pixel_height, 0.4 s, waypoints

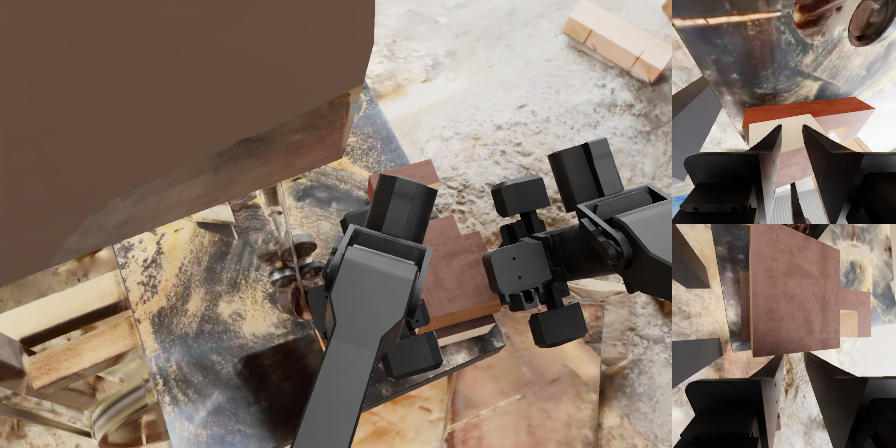R 201 725 266, -38 90 20, -25 -31 92, 23. L 75 723 236, 20 94 28, -28 -22 93, 23. Camera 816, 0 91 41, 100 0 0

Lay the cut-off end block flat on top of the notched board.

R502268086500499501502 L399292090501501498501
